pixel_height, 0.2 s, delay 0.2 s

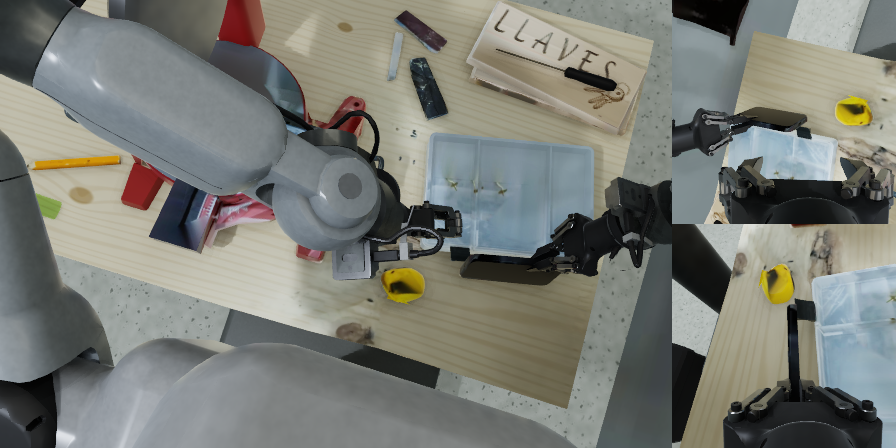R 307 928 121, -44 88 -18, 10 25 96, 11. L 118 776 139, 47 89 0, -89 47 -2, 88. Camera 1020, 0 98 20, 100 0 0

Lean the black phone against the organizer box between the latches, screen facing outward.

R531261088500500500489 L426237244500500500501
